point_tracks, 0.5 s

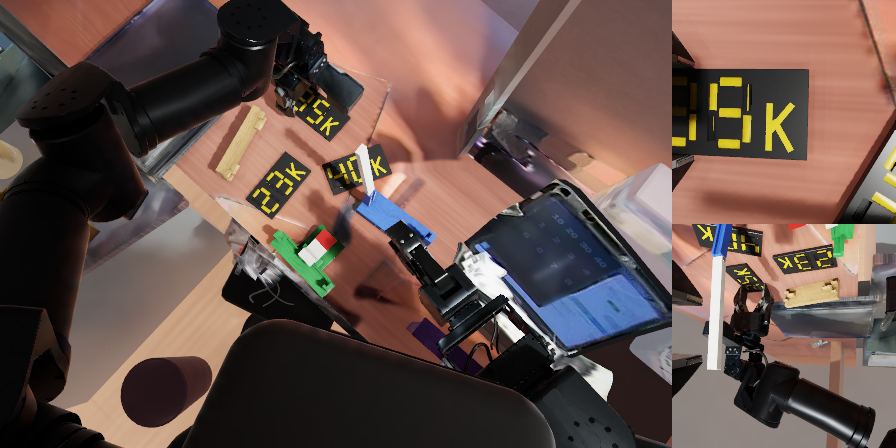R 87 19 645, -55 -73 42, -19 -38 -90, 38. L -67 -240 910, 0 20 98, -63 76 -15, 62. Camera 853, 0 -20 -98
0: (458.9, 309.9, 0.595)
1: (402.0, 245.7, 0.671)
2: (399.1, 230.4, 0.619)
10: (295.3, 64.4, 0.792)
11: (286.7, 113.2, 0.904)
12: (314.5, 81.9, 0.916)

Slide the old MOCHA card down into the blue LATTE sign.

0: (491.1, 283.4, 0.566)
1: (422.5, 230.2, 0.651)
2: (414.4, 213.7, 0.600)
10: (288.1, 62.2, 0.753)
11: (290.5, 106.6, 0.867)
12: (305.4, 90.1, 0.873)
